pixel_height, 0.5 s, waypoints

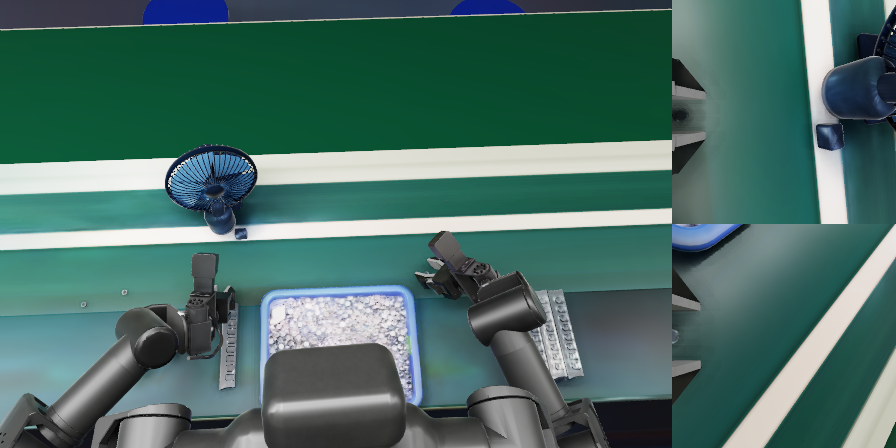R 217 1186 381, -44 80 41, 68 0 73, 38. L -251 1184 327, 2 84 54, 100 1 -6, 25. Camera 1214, 1 92 39, 100 -1 0

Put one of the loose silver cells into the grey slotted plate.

R427271029500500500499 L222291027500489498501
